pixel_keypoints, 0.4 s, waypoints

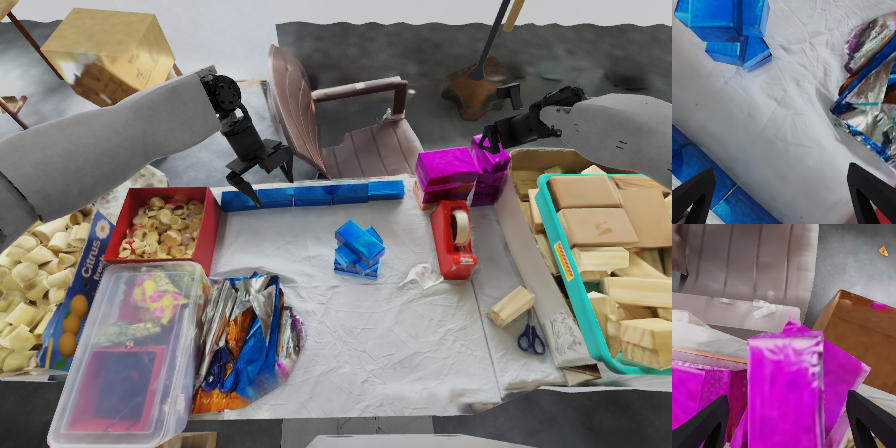R 394 -207 823, -16 2 99, 94 -29 16, 71. L -130 -71 698, 36 74 57, -70 62 -35, 84. Base. Head 0 60. Camera 802, -1 -49 -87

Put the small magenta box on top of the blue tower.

R689357519638386516671371517 L410375500418473498458428502
